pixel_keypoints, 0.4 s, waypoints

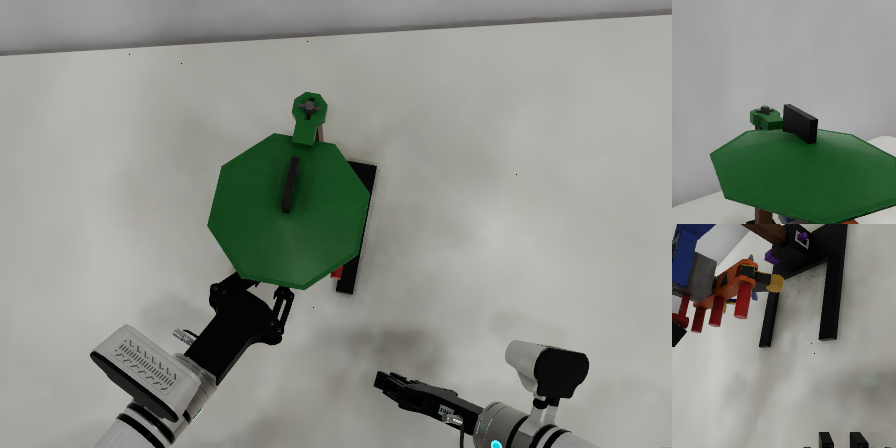R 63 183 964, -68 -20 70, 67 19 71, 16. L -64 55 899, 52 -67 53, 84 53 -16, 21. Camera 1038, 0 -29 -96

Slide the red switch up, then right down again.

R637792500546734502563737498 L379691504454574506438560502
